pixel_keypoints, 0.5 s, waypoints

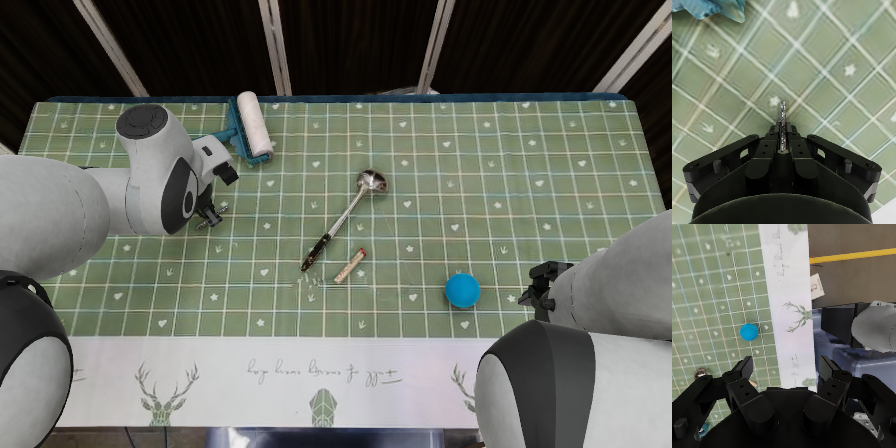R 232 139 533, 2 39 92, -12 92 -38, 85. L -259 -19 905, 1 37 93, 64 71 -29, 7. Camera 853, -2 -37 -93

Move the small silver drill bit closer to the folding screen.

L356447499382500495367472504
